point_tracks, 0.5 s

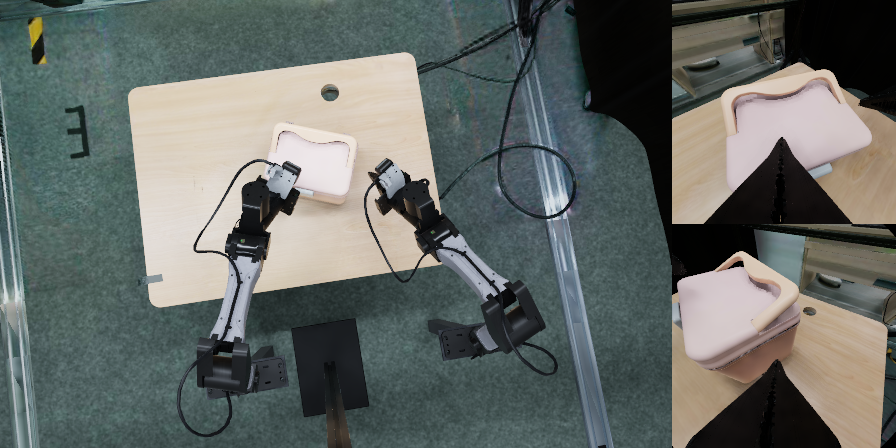R 88 -117 1344, -62 -57 54, 74 -66 13, 0. L -104 -119 1290, 41 -67 62, 87 49 -3, 0. Camera 1456, 3 -12 -99
0: (405.5, 203.2, 1.279)
1: (369.0, 178.7, 1.342)
2: (375.0, 173.4, 1.345)
10: (267.1, 206.8, 1.216)
11: (295.4, 175.5, 1.290)
12: (288.1, 171.3, 1.291)

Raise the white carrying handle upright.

0: (403.6, 192.1, 1.290)
1: (365.4, 163.3, 1.330)
2: (371.3, 157.7, 1.332)
10: (267.4, 209.6, 1.240)
11: (295.2, 180.4, 1.318)
12: (288.1, 176.2, 1.319)
